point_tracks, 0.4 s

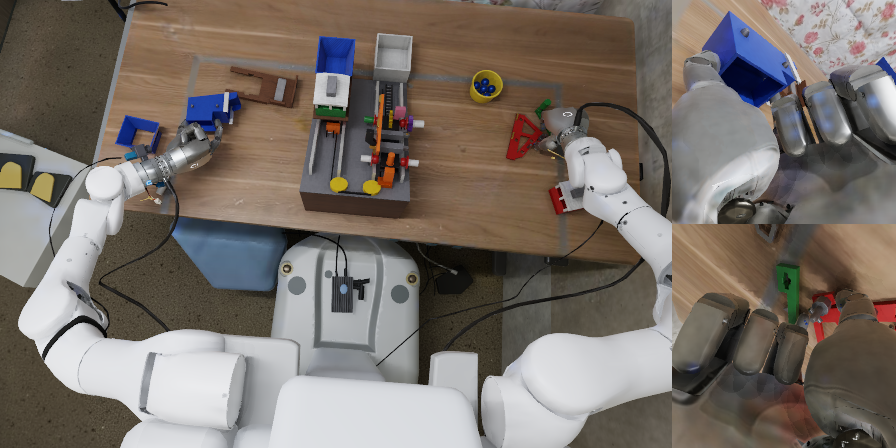R 549 -232 1091, 25 19 95, -34 94 -9, 35, tips -63 -138 237, -60 -184 238, -29 -143 139, -8 -144 134, 11 -149 126. L -344 -260 1031, -3 -95 30, 100 -3 0, 61, tips -72 133 222, -73 210 223, -33 153 124, -12 156 120, 8 161 112. Camera 1037, 0 -20 -98
0: (553.7, 117.3, 0.977)
1: (545.3, 127.3, 1.093)
2: (539.2, 146.4, 1.088)
3: (-0.063, -0.138, 0.237)
4: (-0.060, -0.184, 0.238)
5: (-0.029, -0.143, 0.139)
6: (-0.008, -0.144, 0.134)
7: (0.011, -0.149, 0.126)
10: (195.7, 164.0, 0.995)
11: (215.4, 120.1, 1.031)
12: (183.3, 121.0, 1.031)
13: (-0.072, 0.133, 0.222)
14: (-0.073, 0.210, 0.223)
15: (-0.033, 0.153, 0.124)
16: (-0.012, 0.156, 0.120)
17: (0.008, 0.161, 0.112)

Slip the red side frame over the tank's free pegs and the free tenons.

0: (553.4, 117.8, 0.977)
1: (543.1, 133.8, 1.092)
2: (541.0, 140.7, 1.090)
3: (-0.058, -0.147, 0.234)
4: (-0.055, -0.172, 0.234)
10: (195.7, 164.0, 0.995)
11: (206.8, 120.3, 1.031)
12: (192.0, 120.7, 1.031)
